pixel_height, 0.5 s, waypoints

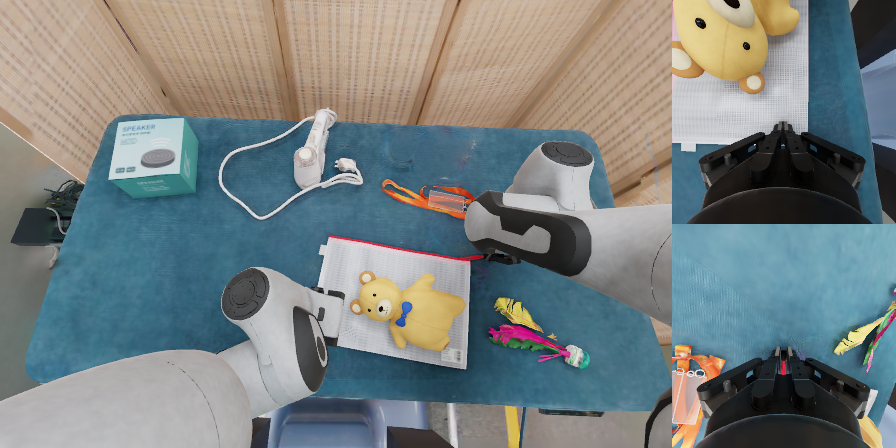R 370 728 213, 7 98 -19, 11 -20 -97, 9. L -27 729 57, 27 96 -3, -17 2 -99, 1. Camera 754, 0 93 36, 100 0 0

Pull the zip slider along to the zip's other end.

R447246029499500500491 L323321006499501503499
